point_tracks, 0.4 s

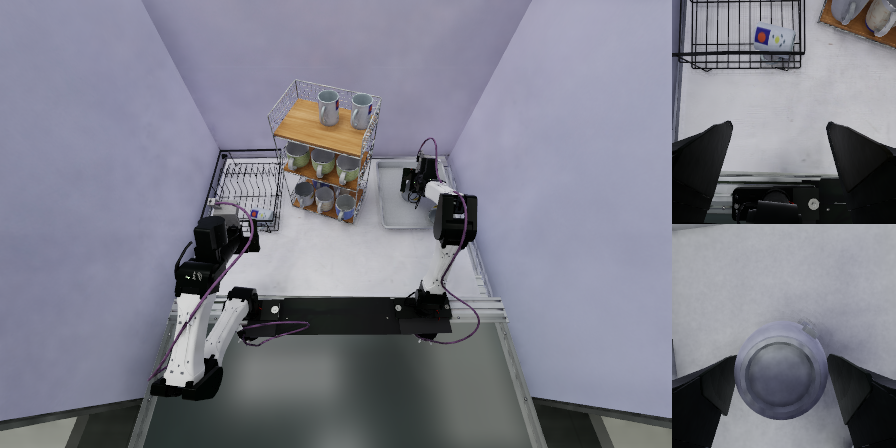R 353 -168 1123, 7 -29 95, 99 9 -5, 91. L -295 36 778, -2 -45 89, 100 0 2, 91. Camera 956, -1 -50 -87
0: (420.5, 191.4, 1.009)
1: (401.5, 186.0, 1.126)
2: (426.2, 187.9, 1.120)
10: (227.5, 257.4, 0.670)
11: (259.6, 235.7, 0.779)
12: (223.9, 235.6, 0.776)

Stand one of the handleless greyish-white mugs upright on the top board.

0: (420.6, 191.0, 1.008)
1: (407.5, 186.0, 1.124)
2: (420.4, 187.0, 1.121)
10: (227.5, 257.4, 0.670)
11: (259.7, 235.7, 0.779)
12: (223.9, 235.6, 0.777)
